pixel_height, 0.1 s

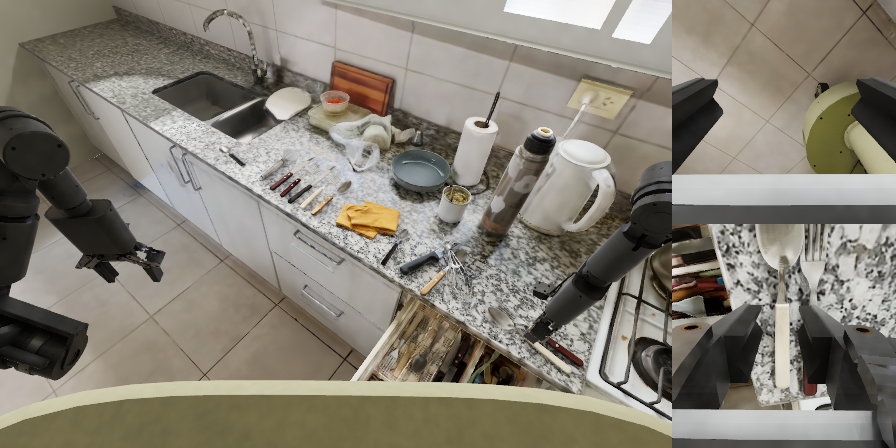R 409 632 273, 1 100 0, 75 -1 66, 25. L -409 564 352, 1 100 -2, 100 -1 2, 78. Base. Camera 688, 0 75 66, 100 0 0

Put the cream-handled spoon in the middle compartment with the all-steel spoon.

R535329053500500500502 L137279124
